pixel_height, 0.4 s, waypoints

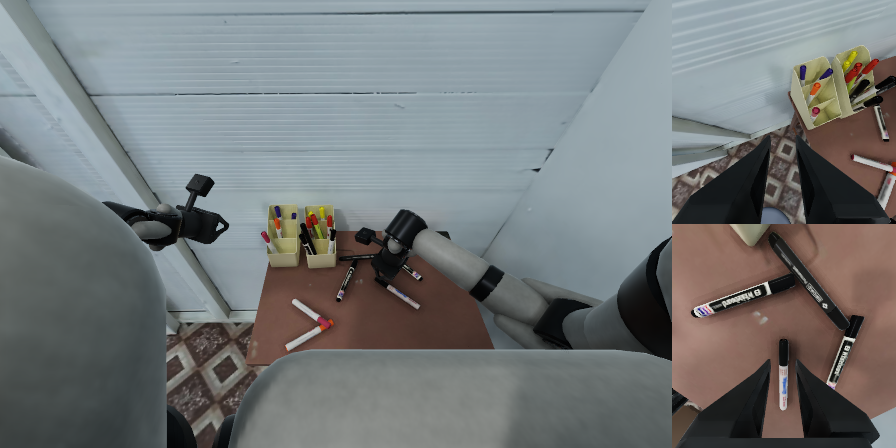R 129 607 400, -13 98 12, 64 -1 77, 30. L -294 461 447, 25 71 66, 94 0 -35, 29. Base. Camera 665, 0 72 70, 100 0 0

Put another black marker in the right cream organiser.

R380278026500499499501 L220225204500500500501
